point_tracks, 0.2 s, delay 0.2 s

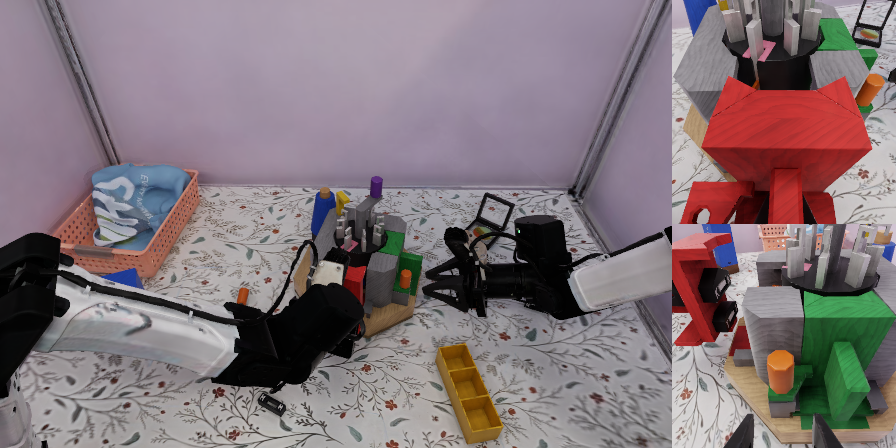R 165 100 767, -91 7 42, 29 -62 73, 35. L 4 133 709, 31 -17 94, 94 20 -27, 14. Camera 679, 0 -76 -65
0: (505.5, 281.3, 0.717)
1: (429.3, 293.9, 0.747)
2: (433.5, 271.1, 0.787)
10: (311.2, 337.7, 0.597)
11: (348.4, 310.0, 0.705)
12: (328.4, 304.6, 0.714)

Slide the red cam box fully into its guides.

0: (505.5, 281.3, 0.718)
1: (429.3, 294.2, 0.747)
2: (433.5, 271.2, 0.788)
10: (316.3, 340.7, 0.619)
11: (346.2, 313.6, 0.730)
12: (334.7, 310.5, 0.735)
